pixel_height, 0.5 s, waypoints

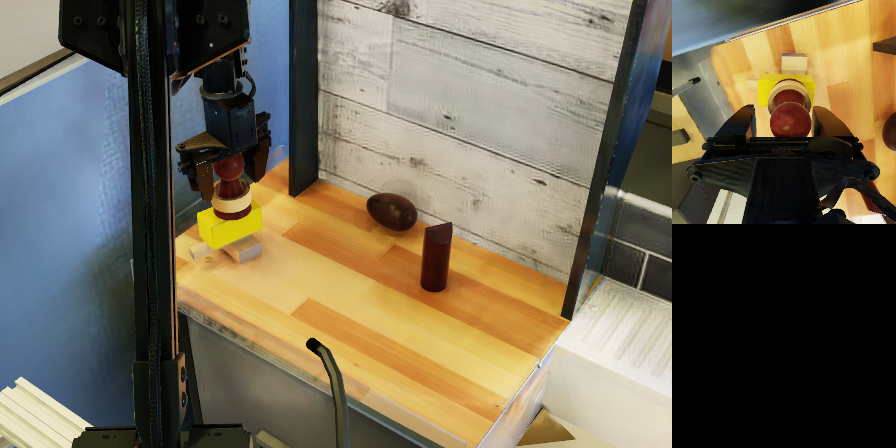R -104 500 708, 1 100 -3, 79 1 62, 50. Camera 601, 0 62 79, 100 0 0

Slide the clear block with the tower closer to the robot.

R265215083523500517501
